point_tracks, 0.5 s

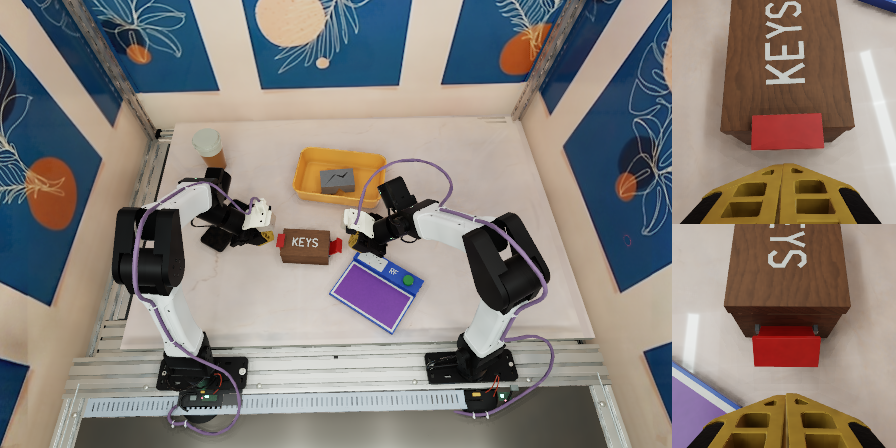R 45 49 1009, -69 32 65, 8 -86 51, 0. L -172 35 1020, 72 40 58, -8 86 -50, 0. Camera 961, -2 -51 -86
0: (390.6, 228.5, 0.931)
1: (353.6, 246.8, 1.004)
2: (354.1, 239.9, 1.014)
10: (228.1, 218.7, 0.951)
11: (268.2, 241.0, 1.015)
12: (269.5, 234.2, 1.025)

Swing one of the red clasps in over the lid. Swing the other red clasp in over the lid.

0: (385.4, 232.4, 0.956)
1: (349.8, 250.5, 1.029)
2: (350.2, 243.7, 1.039)
10: (231.6, 221.2, 0.960)
11: (271.2, 243.0, 1.024)
12: (272.4, 236.0, 1.034)
